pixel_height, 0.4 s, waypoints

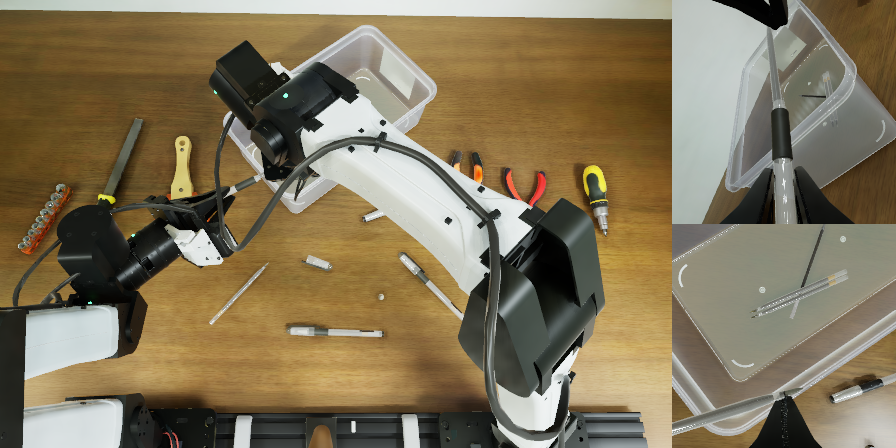R -27 586 324, 6 91 40, 99 -12 11, 0. L -148 614 273, 67 20 71, 37 75 -55, 11. Camera 747, 1 93 36, 100 -1 0

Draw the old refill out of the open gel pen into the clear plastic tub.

R299135121509549513500 L248220141502531494489
